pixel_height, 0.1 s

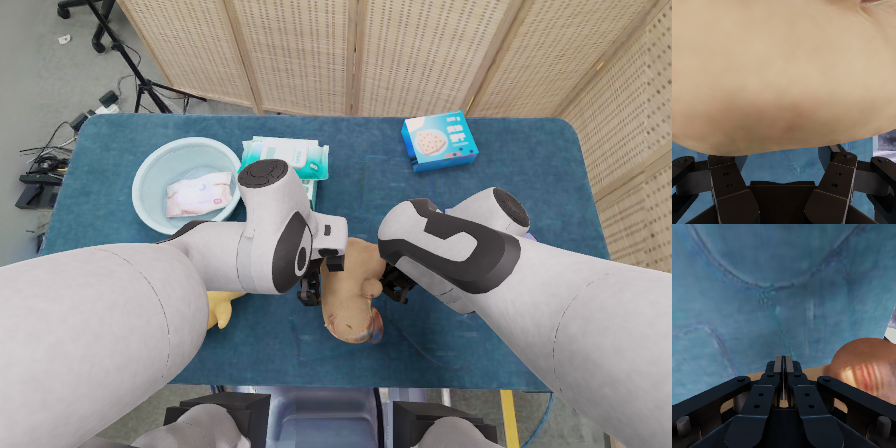R 97 744 159, -45 88 -14, -10 -21 -97, 1. L -33 732 156, 19 95 -26, -5 -25 -97, 60. Camera 853, 0 93 37, 100 0 0

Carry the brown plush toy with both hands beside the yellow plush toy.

R348283120500505505499 L309281127501510499501
